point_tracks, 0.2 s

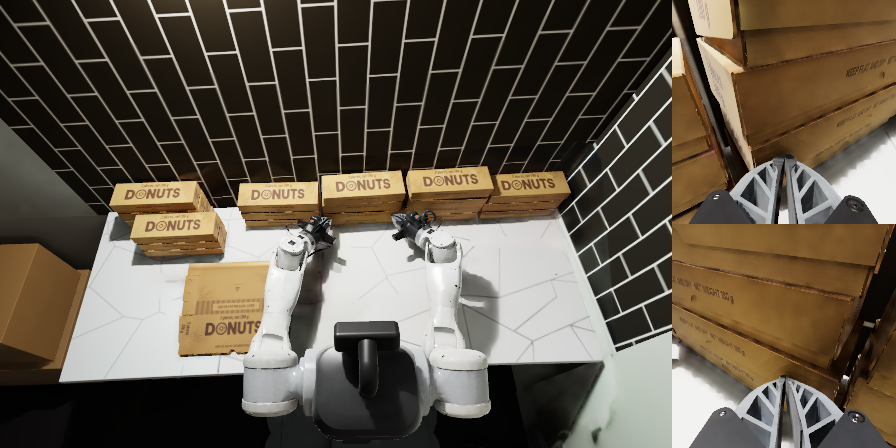R 212 -21 1465, -52 -41 75, 81 -52 28, 0. L -26 -13 1465, 49 -45 75, 84 46 -28, 0. Camera 1348, -2 -50 -87
0: (417.2, 232.3, 1.376)
1: (392.6, 219.5, 1.462)
2: (396.9, 216.6, 1.468)
10: (310.8, 236.1, 1.376)
11: (331.1, 221.7, 1.462)
12: (326.5, 219.2, 1.468)

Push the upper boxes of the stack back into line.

0: (417.5, 231.4, 1.378)
1: (393.1, 218.6, 1.465)
2: (397.4, 215.8, 1.471)
10: (310.1, 235.3, 1.379)
11: (330.3, 220.9, 1.465)
12: (325.7, 218.4, 1.471)
